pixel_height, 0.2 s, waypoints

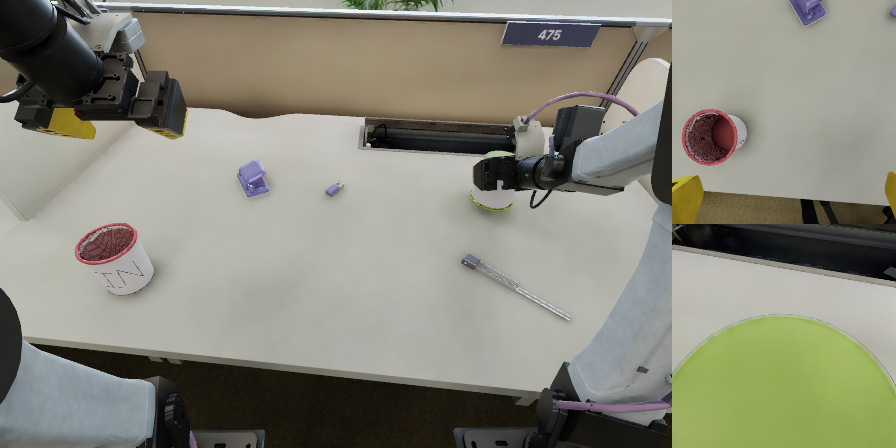R 344 413 583, -13 56 82, 99 0 16, 83. L -243 196 361, 1 88 47, 100 -1 -1, 94. Camera 505, 0 70 72, 100 0 0

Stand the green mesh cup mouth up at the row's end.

R503164110504499499494
